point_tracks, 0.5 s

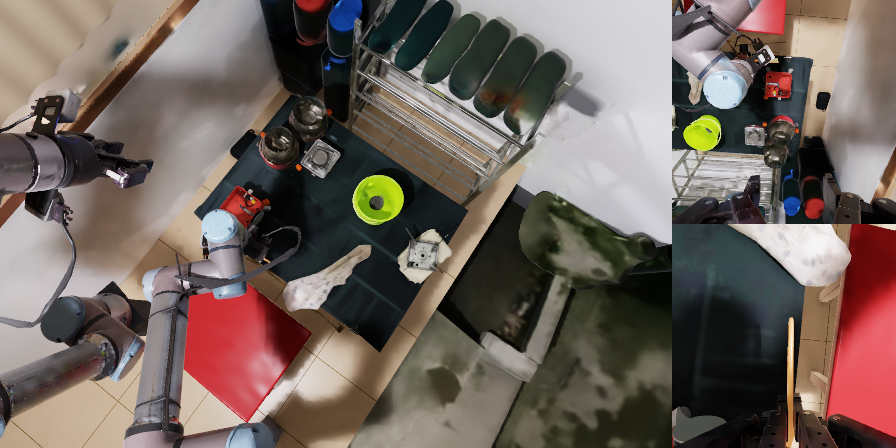R -258 74 1221, 0 23 97, -50 84 -19, 7. L -359 -118 732, 24 -20 95, -85 -51 11, 60. Camera 1299, 0 -22 -98
0: (238.7, 241.7, 1.104)
1: (250.5, 245.3, 1.224)
2: (245.6, 253.1, 1.219)
10: (75.6, 160.2, 0.618)
11: (114.5, 145.8, 0.737)
12: (150.7, 168.0, 0.728)

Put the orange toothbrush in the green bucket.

0: (267.9, 221.5, 1.104)
1: (278.1, 221.5, 1.224)
2: (272.9, 225.9, 1.223)
10: (75.4, 160.2, 0.618)
11: (114.3, 145.6, 0.737)
12: (150.7, 168.0, 0.728)
